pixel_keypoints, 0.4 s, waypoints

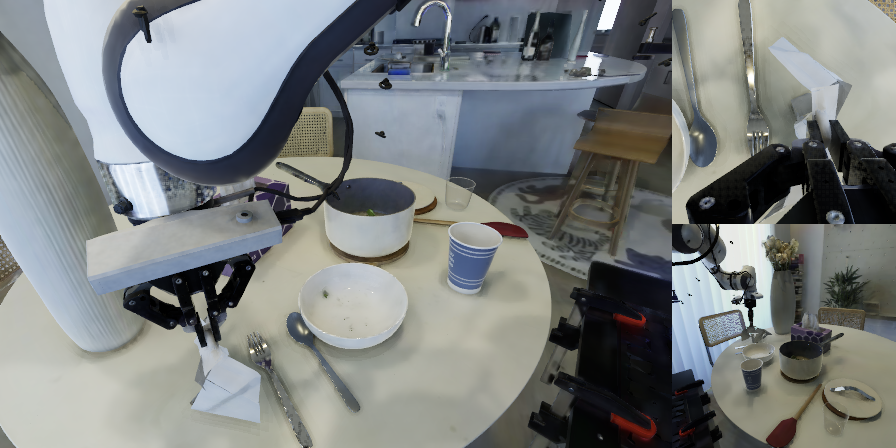R -150 125 396, 3 88 47, -88 24 -40, 9. Camera 435, -2 -87 -50

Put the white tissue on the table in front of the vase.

R313571574350680568333690576
